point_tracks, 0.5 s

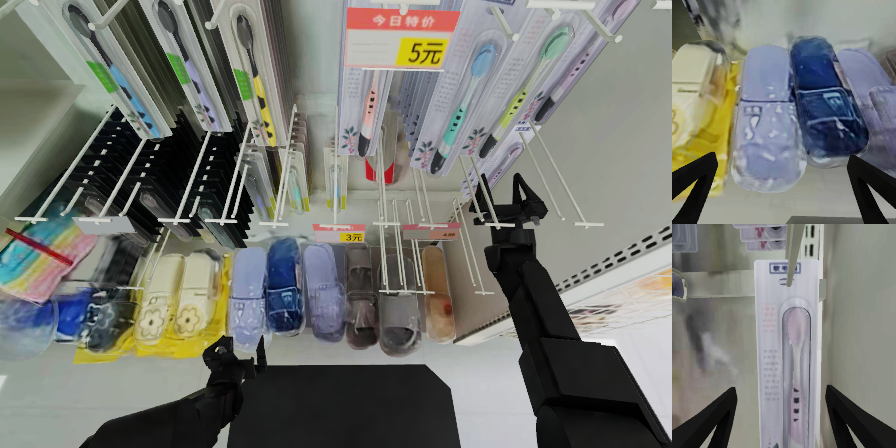R 338 -92 616, -2 -98 20, 100 -2 1, 68. L -246 306 786, -1 -47 88, 100 -1 1, 99. Base. Camera 1056, 0 -50 -86
0: (507.6, 236.9, 0.593)
1: (478.7, 179.8, 0.616)
2: (521.1, 179.1, 0.617)
10: (228.6, 382.9, 0.680)
11: (265.3, 339.9, 0.786)
12: (219.8, 340.4, 0.785)
base: (0.000, 0.000, 0.000)

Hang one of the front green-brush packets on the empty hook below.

0: (520.3, 272.5, 0.555)
1: (488.8, 210.2, 0.578)
2: (534.4, 209.5, 0.579)
10: (228.5, 382.9, 0.680)
11: (265.2, 339.8, 0.786)
12: (219.7, 340.4, 0.785)
